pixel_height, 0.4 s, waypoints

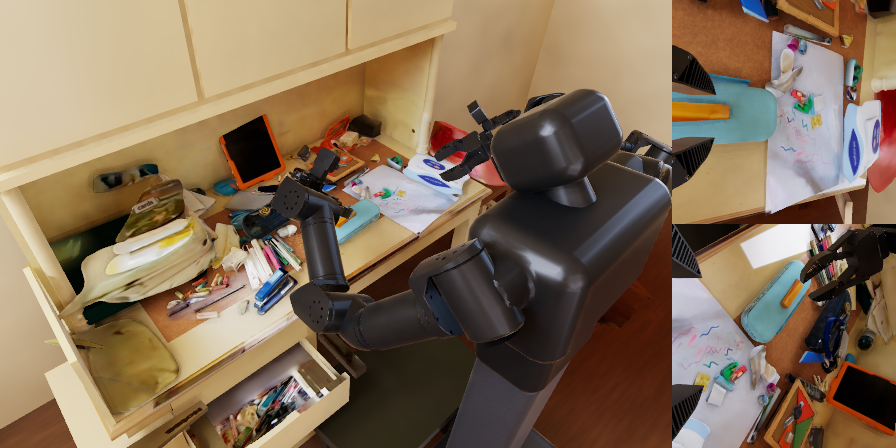R 284 777 1118, -81 59 0, -1 -1 100, 84. L 23 845 1025, 52 67 53, 72 -1 -69, 37. Camera 930, 0 66 75, 100 0 0

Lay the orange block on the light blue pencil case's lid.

R437170152500500500501 L325209135501499500499
